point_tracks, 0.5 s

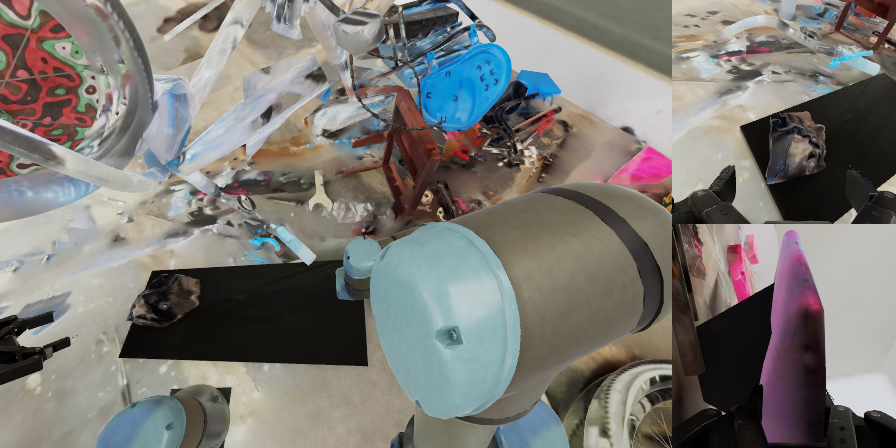R 325 132 670, 100 -3 -4, -5 -33 -94, 46. L -554 211 584, 54 -18 82, 81 37 -45, 88. Camera 759, 0 -47 -88
0: (423.9, 282.1, 0.675)
1: (470.7, 283.1, 0.701)
2: (482.5, 279.1, 0.639)
10: (-32.8, 362.2, 0.486)
11: (72.3, 343.2, 0.560)
12: (51.8, 314.6, 0.609)

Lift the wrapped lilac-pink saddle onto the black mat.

0: (427.3, 280.0, 0.626)
1: (482.9, 279.2, 0.627)
2: (487.5, 277.5, 0.603)
10: (-32.8, 362.1, 0.486)
11: (72.3, 343.2, 0.560)
12: (51.9, 314.6, 0.609)
